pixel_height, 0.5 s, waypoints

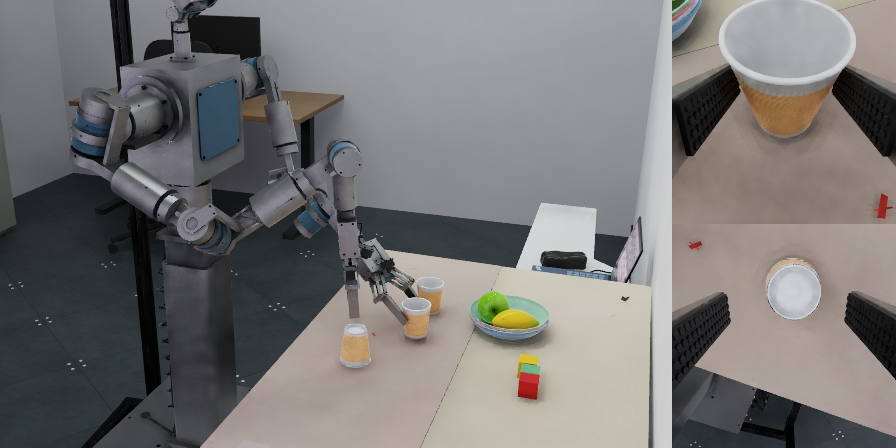R 38 777 1595, 8 100 1, 3 1 -100, 76. L 184 853 1708, 58 57 -58, -71 1 -70, 63. Camera 906, 0 34 94, 100 0 0

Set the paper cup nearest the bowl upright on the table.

R354307131500500500501 L413317049499499501498
